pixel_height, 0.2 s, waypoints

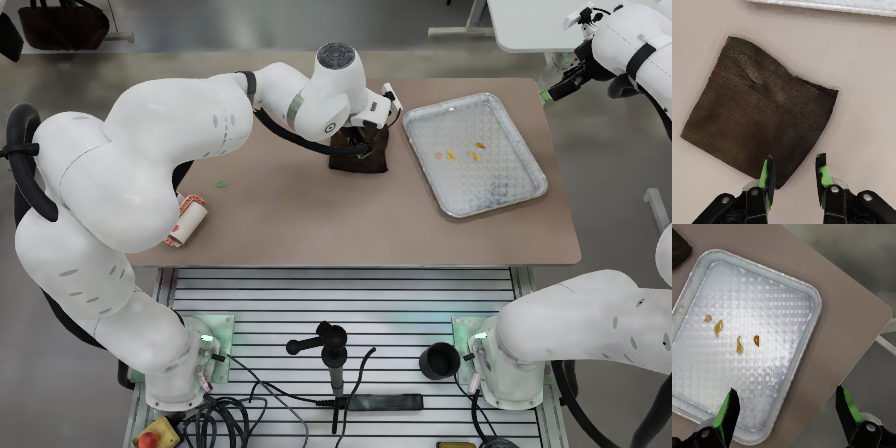R 494 738 680, -30 90 32, 74 0 67, 87. L 48 884 619, 15 98 12, 47 3 -88, 40. Camera 971, -1 91 42, 100 1 0

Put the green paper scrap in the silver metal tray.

R554088233500500500501 L343150088499505501499
